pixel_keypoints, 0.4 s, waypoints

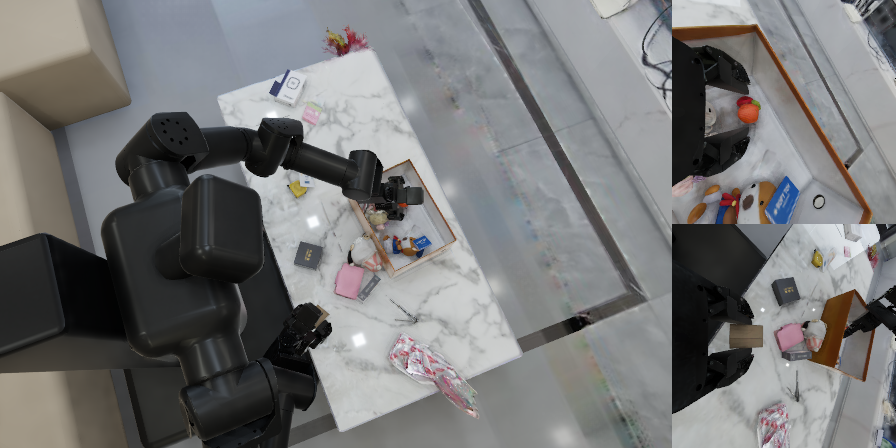R -52 263 1344, 36 -20 91, 78 60 -17, 42. L 212 -79 1515, 46 1 89, -1 100 0, 63. Camera 1457, 0 -28 -96

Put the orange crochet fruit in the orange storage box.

R463652503473618502488635503 L552455482566480483567437483
